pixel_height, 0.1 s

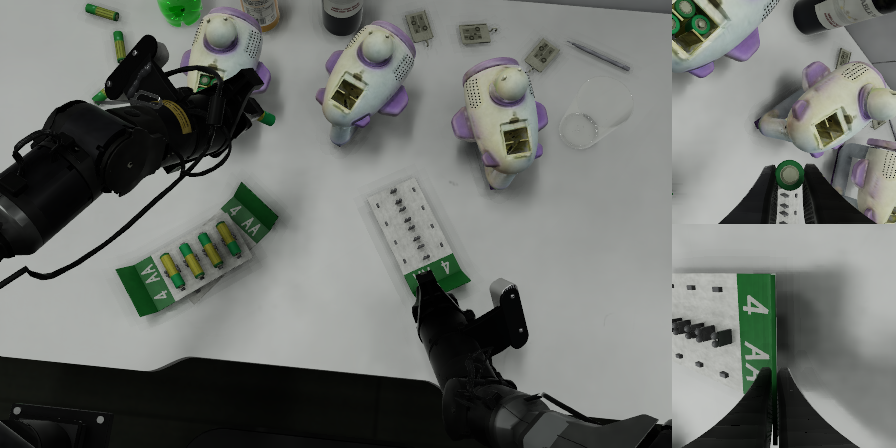R 120 825 124, -11 76 64, 33 64 -70, 1. L -99 645 293, 41 77 49, 69 -61 39, 13. Camera 863, 0 97 25, 100 0 0

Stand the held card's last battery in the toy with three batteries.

R432299024498501499499 L227100216515518526487
